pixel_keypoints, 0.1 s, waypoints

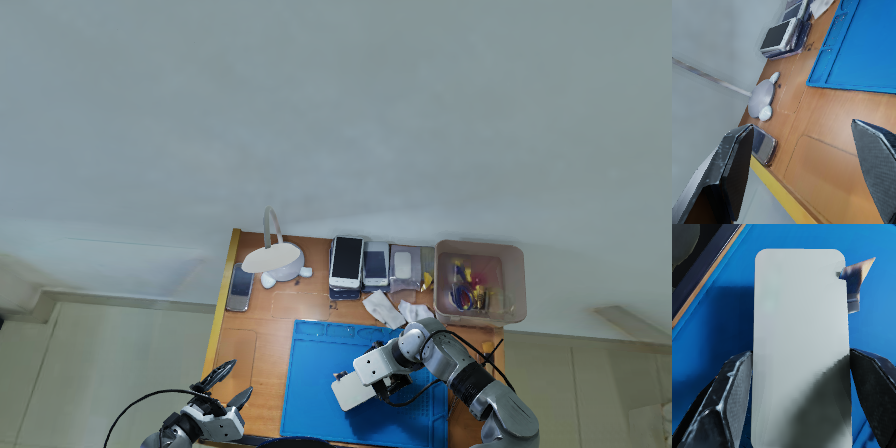R 64 292 958, -49 61 62, -45 -79 42, 56. L -172 274 916, 60 -51 62, 34 86 39, 57. Camera 1044, -2 -44 -90

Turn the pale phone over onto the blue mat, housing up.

R565688495532743505523718487 L354811498414758496401715493
